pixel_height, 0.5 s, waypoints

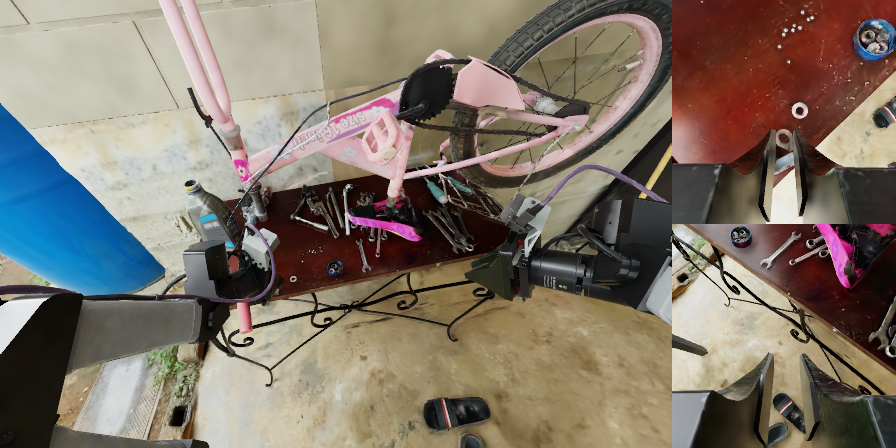R 226 407 264, -69 42 60, 65 0 76, 23. L -179 517 333, 44 51 74, 85 3 -53, 15. Camera 558, -5 72 70, 100 7 0

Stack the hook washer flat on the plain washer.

R475269150500500500500 L286279028504507494496
